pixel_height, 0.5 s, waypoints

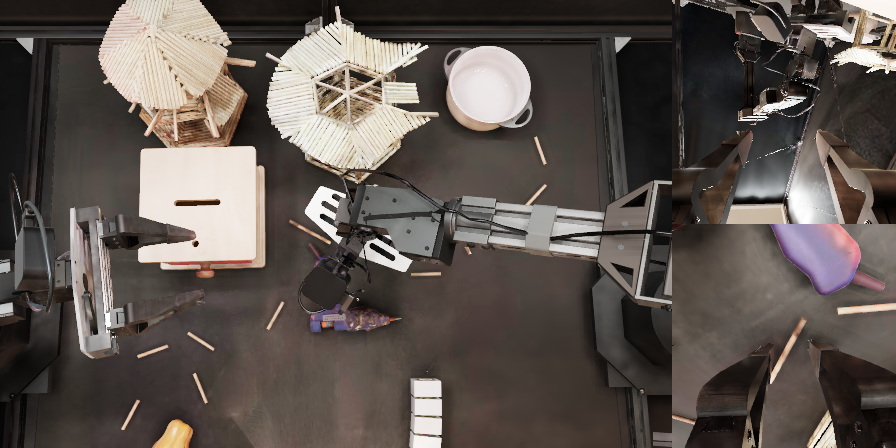R 43 858 119, 0 100 0, -86 0 51, 26. L -147 626 58, 98 9 19, -20 21 96, 58. Camera 871, 1 99 16, 100 -1 0

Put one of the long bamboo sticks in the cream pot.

R360238012500500500474 L189265245
